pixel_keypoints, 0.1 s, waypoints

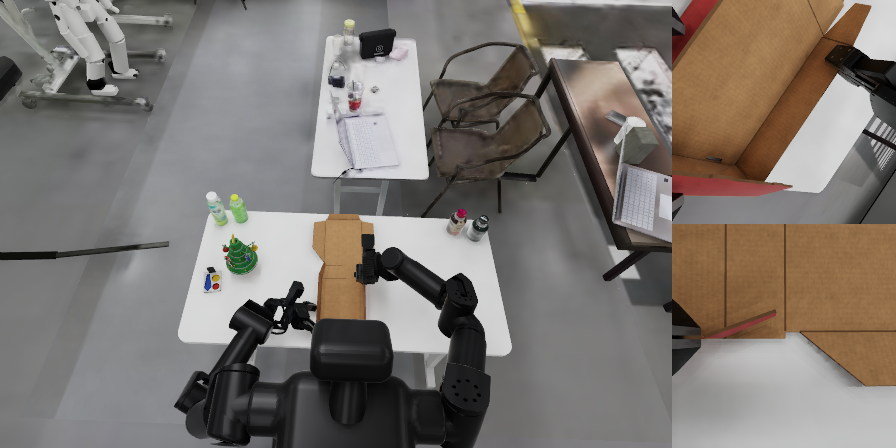R 109 214 1446, -1 40 92, 100 3 0, 3. L -43 337 1364, 87 20 46, 33 46 -83, 104. Camera 1376, 1 -55 -84

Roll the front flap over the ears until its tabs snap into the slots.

R532571501528584501531584501 L457631504493653507484621500
